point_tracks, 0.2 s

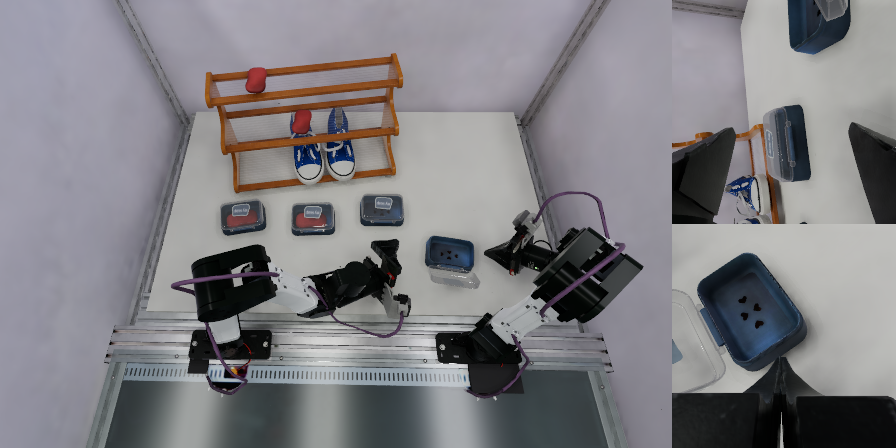R 399 72 967, -71 -31 63, 67 -57 48, 0. L 143 88 935, 85 -27 45, -7 79 60, 94. Camera 960, -1 -47 -88
0: (537.8, 269.8, 0.892)
1: (487.4, 254.2, 0.963)
2: (491.0, 249.5, 0.972)
10: (353.5, 274.8, 0.881)
11: (389.4, 275.3, 0.970)
12: (396.9, 241.7, 0.901)

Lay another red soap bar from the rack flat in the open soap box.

0: (537.8, 269.8, 0.892)
1: (487.4, 254.2, 0.962)
2: (491.0, 249.6, 0.972)
10: (342.6, 262.0, 0.866)
11: (384.6, 256.6, 0.943)
12: (379.1, 219.3, 0.881)
